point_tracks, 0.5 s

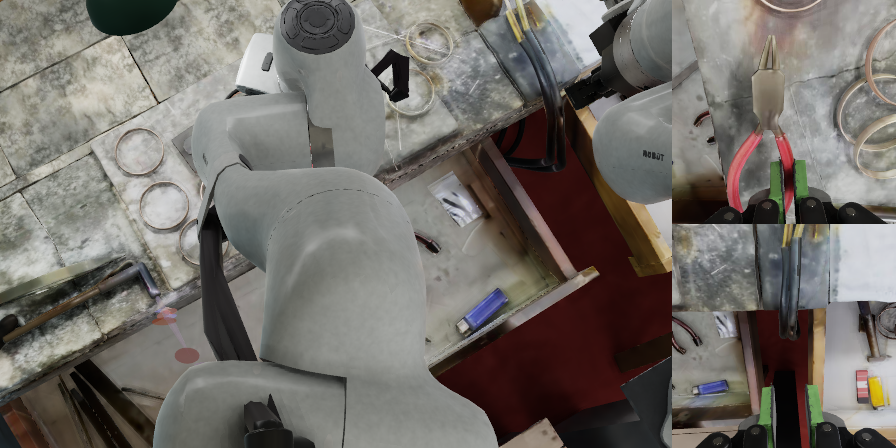R 300 -158 1214, -9 8 99, 87 -48 11, 24. L -14 -103 1288, 0 23 97, -46 -86 21, 9. Camera 1275, 0 -23 -97
0: (637.1, 62.2, 1.095)
1: (582.4, 94.9, 1.212)
2: (614.5, 77.1, 1.217)
10: (323.1, 105.0, 1.171)
11: (319.1, 128.9, 1.291)
12: (330.0, 149.1, 1.285)

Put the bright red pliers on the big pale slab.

0: (637.2, 62.1, 1.095)
1: (582.4, 94.8, 1.212)
2: (614.4, 77.1, 1.217)
10: (323.7, 108.4, 1.179)
11: (321.2, 134.9, 1.298)
12: (328.8, 148.8, 1.294)
